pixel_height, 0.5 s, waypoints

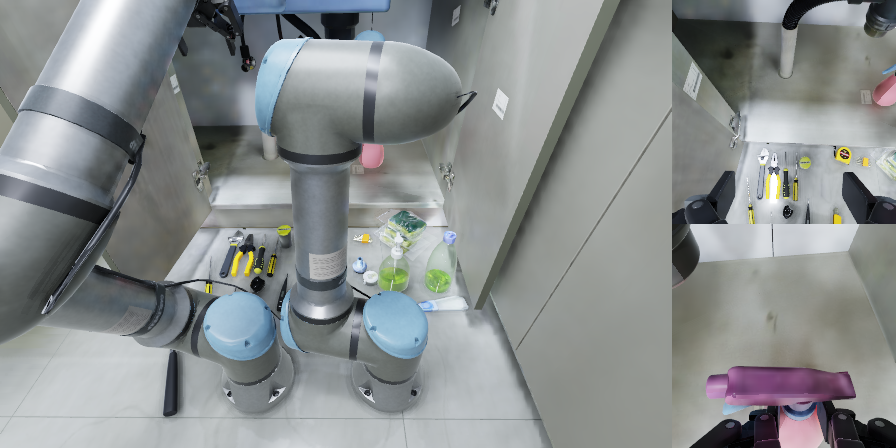R 105 451 1013, 12 83 55, 99 -4 -14, 33. L -247 171 713, -2 88 48, 100 1 2, 88. Camera 739, -1 65 76, 100 2 0

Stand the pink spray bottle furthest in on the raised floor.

R408123276515558498467
